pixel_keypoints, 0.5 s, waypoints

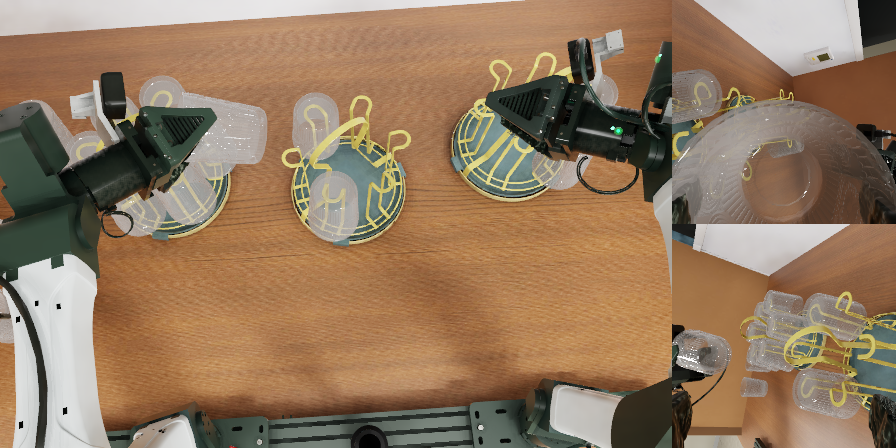R 200 -134 665, -83 -29 47, 46 9 88, 84. L -159 -108 652, 74 -51 44, 39 -22 -90, 76. Camera 903, -2 -34 -94

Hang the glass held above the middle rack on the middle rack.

R722381495619295446616362469 L367425531452319516455356465
